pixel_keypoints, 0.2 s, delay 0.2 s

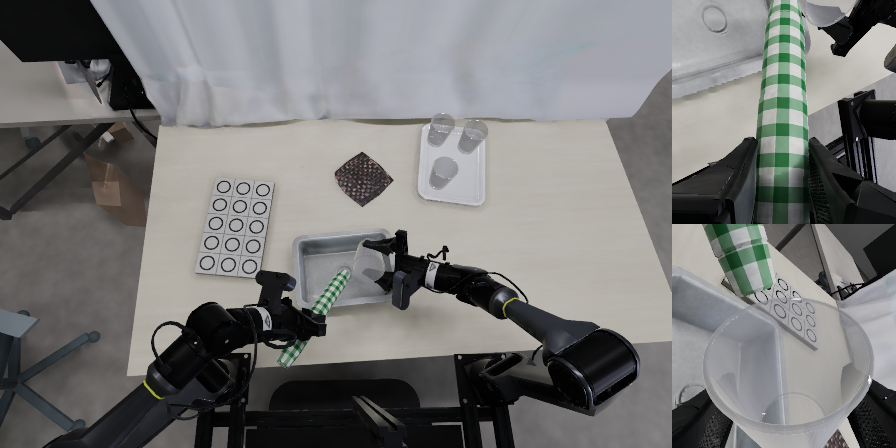R 74 77 837, -87 -19 45, -2 -91 -42, 63. L -46 183 728, 59 14 79, 80 1 -60, 31. Camera 981, 2 -36 -93

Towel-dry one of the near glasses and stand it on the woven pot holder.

R587566501534557486534533508 L430640518480634527473631501
